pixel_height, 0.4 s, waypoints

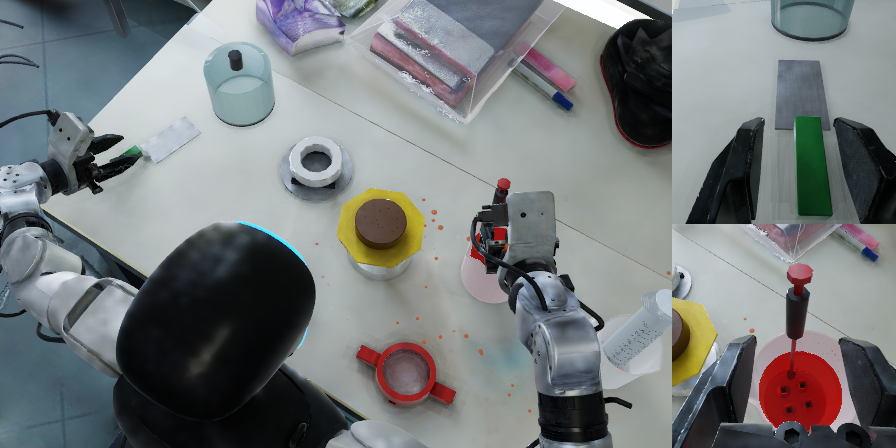R 210 755 382, 0 51 86, 100 -5 4, 46. L -320 887 575, 68 37 64, 68 1 -73, 37. Camera 927, 0 89 45, 100 0 0

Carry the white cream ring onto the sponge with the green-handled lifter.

R509223172500500500499 L127156026497501502463
